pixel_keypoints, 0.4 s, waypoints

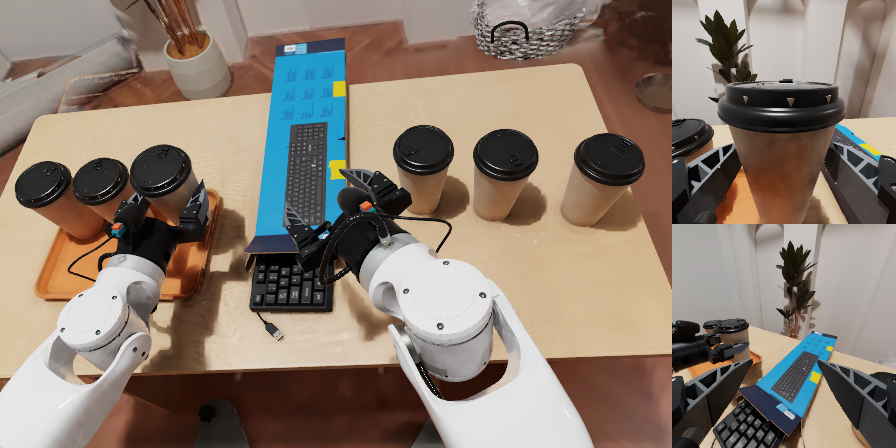R -22 -37 605, -50 -53 69, 82 -53 20, 82. L -250 -57 743, 12 -77 62, 99 3 -16, 75. Camera 703, -13 -52 -84

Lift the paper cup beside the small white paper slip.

R557569569482501570554455554 L312531568360445565312447560
